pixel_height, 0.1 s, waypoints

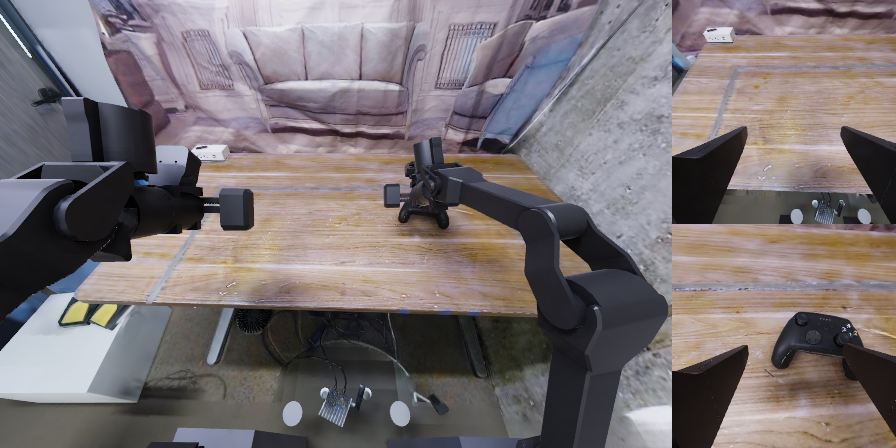R 219 431 509, 10 71 69, 100 -7 -7, 86. L -224 274 305, -1 65 76, 100 3 -1, 86. Camera 545, -1 72 69, 100 2 0

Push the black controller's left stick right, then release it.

R407197091498502499500 L214208271
